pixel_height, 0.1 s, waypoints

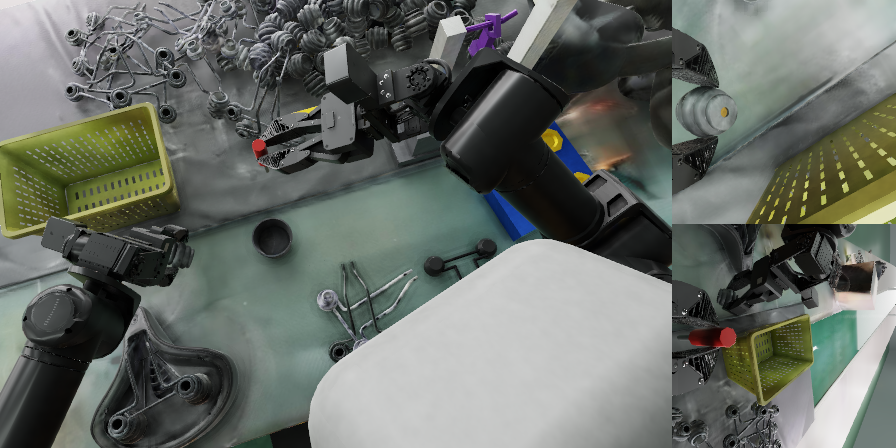R -104 593 288, -87 50 -3, -5 -4 100, 19. L -296 828 188, 3 97 24, 30 -24 92, 49. Camera 894, 0 96 29, 100 0 0

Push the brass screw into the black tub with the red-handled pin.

R257192251496486499481 L178255065501558515458
